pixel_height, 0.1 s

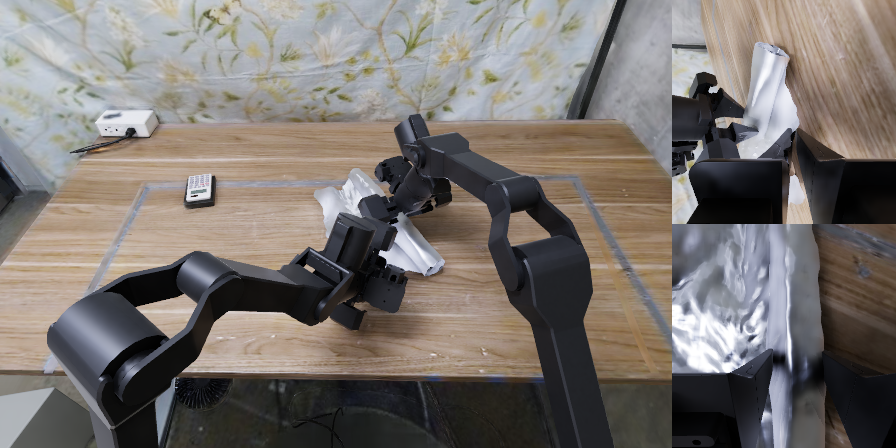R 107 602 577, -22 92 32, 90 7 44, 37. L 60 581 431, 46 62 63, -32 78 -53, 2. Camera 635, -2 73 68, 100 3 0

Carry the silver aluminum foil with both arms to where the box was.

R394217033500500500497 L378268054500500500498
